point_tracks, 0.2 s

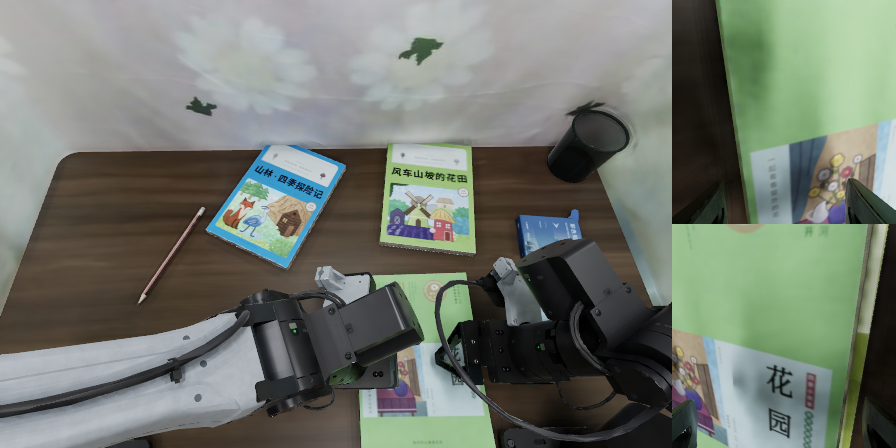R 173 174 492, -45 36 81, 89 17 42, 83. L 42 178 499, 37 34 87, 93 -15 -34, 59. Camera 565, 1 -45 -89
0: (553.2, 348.7, 0.394)
1: (437.8, 356.6, 0.470)
2: (496.7, 358.2, 0.514)
10: (334.1, 355.5, 0.395)
11: (397.2, 357.9, 0.485)
12: (340.2, 359.7, 0.512)

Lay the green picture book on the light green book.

0: (567.0, 317.6, 0.380)
1: (445.3, 325.8, 0.459)
2: (504.6, 328.6, 0.503)
10: (338.6, 317.2, 0.384)
11: (404.8, 321.6, 0.474)
12: (346.7, 324.0, 0.504)
